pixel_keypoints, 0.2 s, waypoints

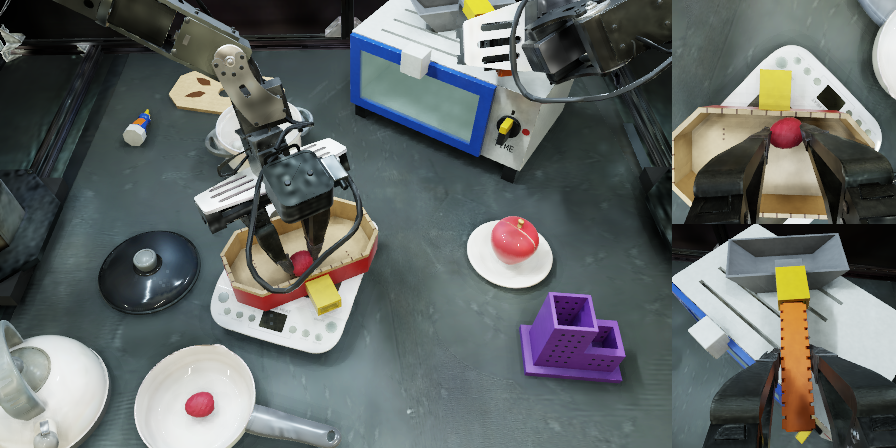R 186 -210 649, -11 -31 94, 99 -13 8, 21. L -39 37 594, 24 84 48, -86 42 -29, 20. Camera 559, -2 -63 -77

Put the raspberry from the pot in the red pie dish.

R714225495653231498670228496 L428422524447577525472559521
